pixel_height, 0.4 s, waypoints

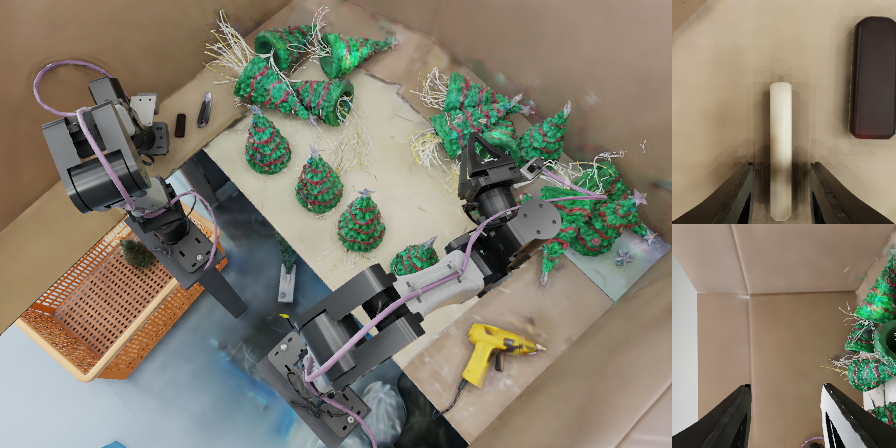R 215 691 397, -26 0 97, -1 100 -1, 36. L -401 970 565, -1 92 40, 100 -1 4, 28. Camera 989, 0 93 36, 100 0 0

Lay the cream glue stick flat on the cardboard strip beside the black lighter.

R472147298500500500501 L149131069500500500501
